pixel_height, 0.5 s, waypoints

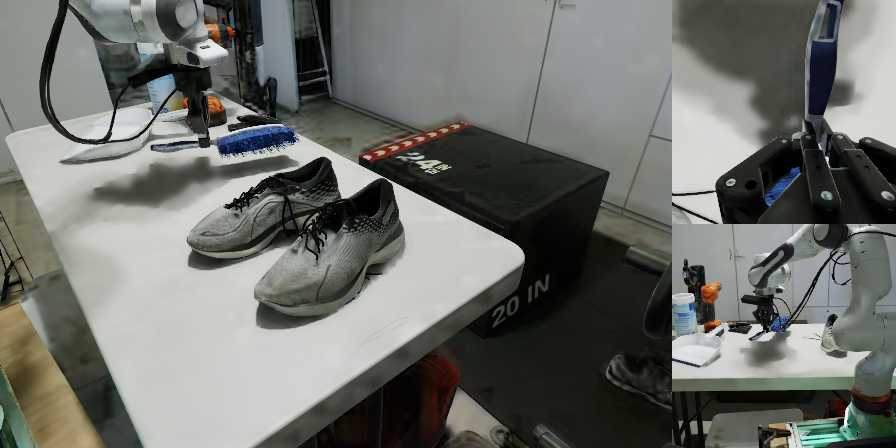R -297 386 942, 0 100 0, -12 0 99, 12. Camera 449, -1 54 84, 100 3 0

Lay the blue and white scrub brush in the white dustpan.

R175119110500481500488
